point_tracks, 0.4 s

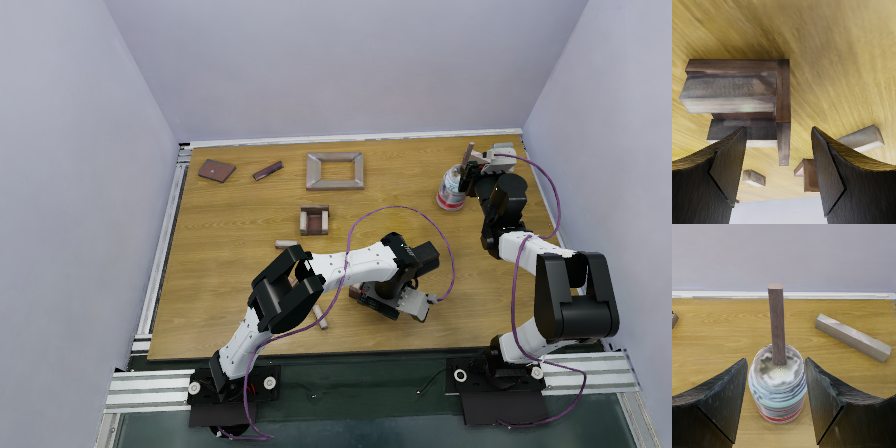R 344 -143 983, -7 -82 57, 100 -7 2, 46. L 80 177 980, -5 49 87, -43 77 -47, 52. Camera 970, -2 -53 -85
0: (486.3, 205.0, 0.914)
1: (459.4, 168.4, 0.982)
2: (485.3, 166.6, 0.984)
10: (374.5, 276.3, 0.876)
11: (362.2, 306.7, 0.963)
12: (373.3, 282.3, 0.997)

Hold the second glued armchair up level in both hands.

10: (374.7, 278.2, 0.881)
11: (361.3, 308.7, 0.967)
12: (372.2, 284.4, 1.002)
